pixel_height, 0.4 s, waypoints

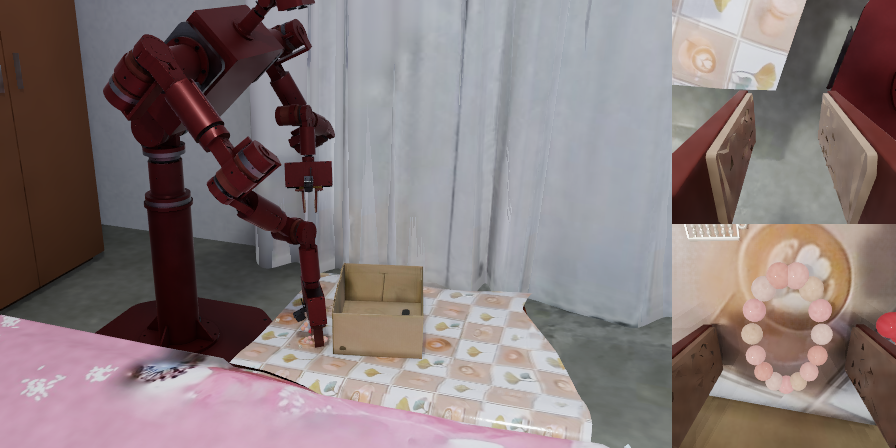R -48 889 1602, 8 100 1, -16 1 99, 57. L -78 694 2038, 4 97 -26, -100 4 1, 27. Camera 905, 0 34 94, 100 0 0

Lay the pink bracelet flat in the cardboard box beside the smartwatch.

R317336016500500500482 L310208211500500500499
